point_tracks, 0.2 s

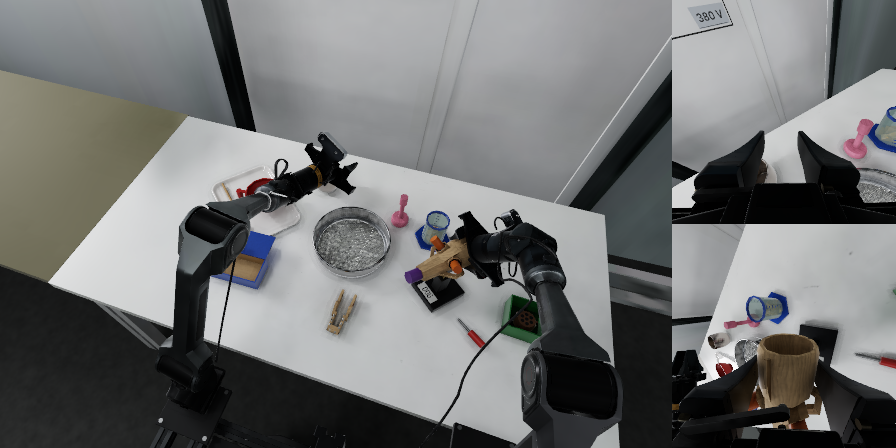R 285 61 885, -22 14 97, 41 91 -3, 64. L 28 -167 1033, 62 -40 68, 67 71 -19, 42. Camera 928, -1 -58 -82
0: (496.6, 246.9, 0.769)
1: (455.7, 234.0, 0.886)
2: (471.7, 268.4, 0.884)
10: (316.9, 174.5, 0.952)
11: (355.0, 168.2, 1.027)
12: (338.7, 151.8, 1.039)

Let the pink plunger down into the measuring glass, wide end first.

0: (496.7, 246.8, 0.769)
1: (456.9, 236.4, 0.886)
2: (470.6, 265.8, 0.884)
10: (326.6, 178.8, 0.947)
11: (368.7, 174.4, 1.010)
12: (353.5, 156.7, 1.027)
